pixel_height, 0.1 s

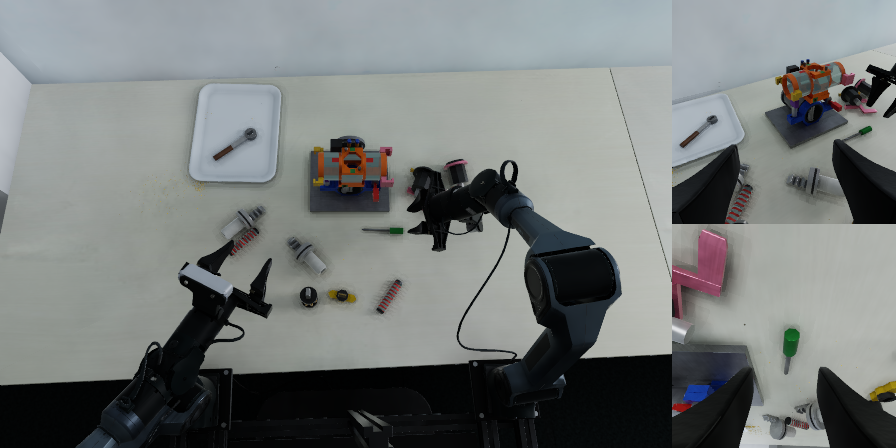R 178 926 342, -49 87 2, -2 2 -100, 43. L -142 781 220, 43 23 87, 90 0 -44, 73. Camera 993, 1 94 34, 100 -1 0

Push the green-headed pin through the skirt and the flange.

R413223063498500501499 L249257210499500500501
